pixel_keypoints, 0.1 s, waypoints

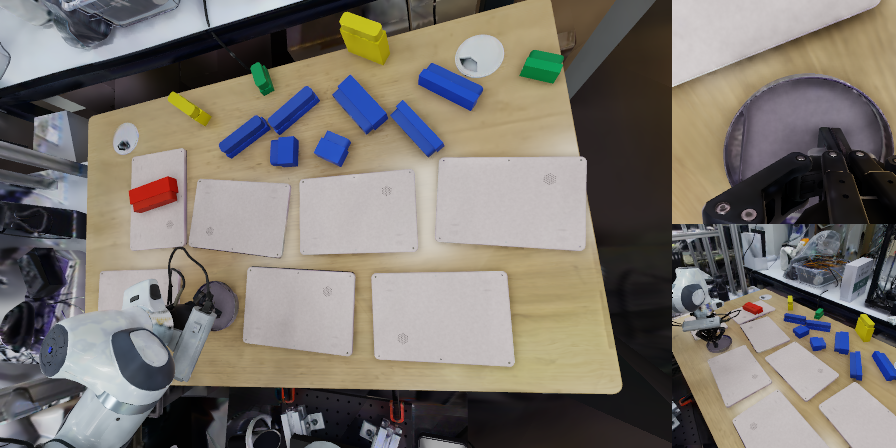R -288 213 778, 30 12 95, -41 91 2, 2. Camera 700, -28 -10 -95

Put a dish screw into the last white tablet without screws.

R336649448376631458373638459
